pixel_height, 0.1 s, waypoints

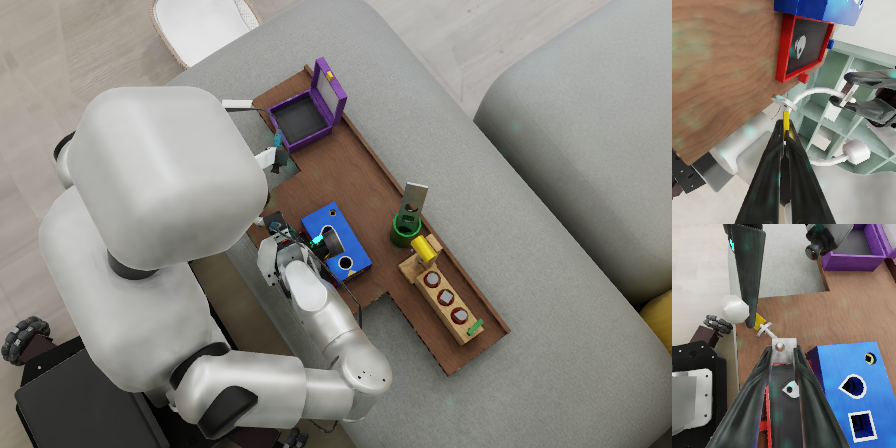R -90 1023 315, -27 62 73, 90 -11 42, 17. L -136 1051 347, 35 54 -77, 43 -82 -38, 4. Camera 1145, 0 95 30, 100 0 0

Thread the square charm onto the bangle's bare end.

R283231122500500500509 L259218095500500500496
